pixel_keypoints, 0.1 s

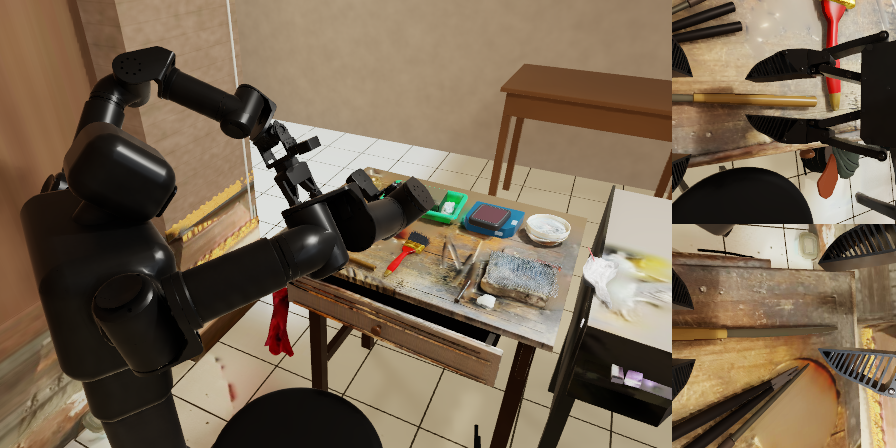R 27 49 1267, -54 43 72, 58 -43 69, 32. L -56 -21 1269, 47 87 15, -59 43 -69, 50. Camera 765, 0 -85 -53

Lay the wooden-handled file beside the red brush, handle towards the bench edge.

R534502509500539506514523510 L457428500470498498488479502
